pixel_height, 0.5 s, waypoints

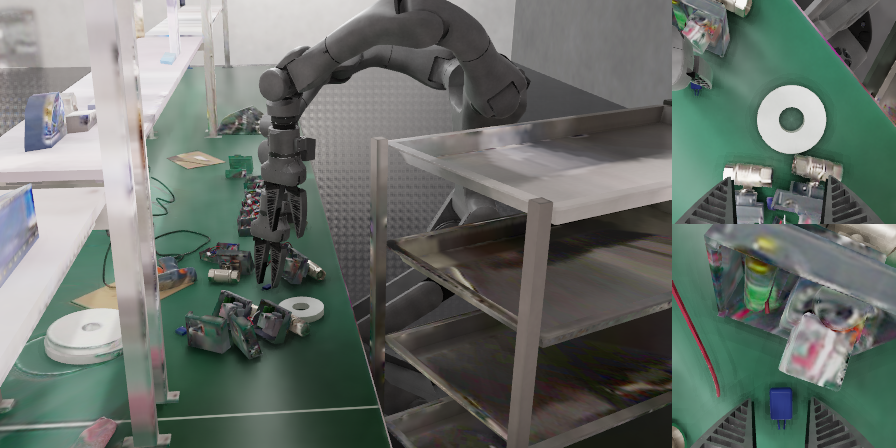R -178 792 1740, -10 99 -14, 80 0 -60, 39. L -114 591 1588, 0 100 0, 83 0 -56, 66. Camera 815, 0 34 94, 100 0 0

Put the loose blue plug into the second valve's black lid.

R268282019500500500501 L287228224500500500501
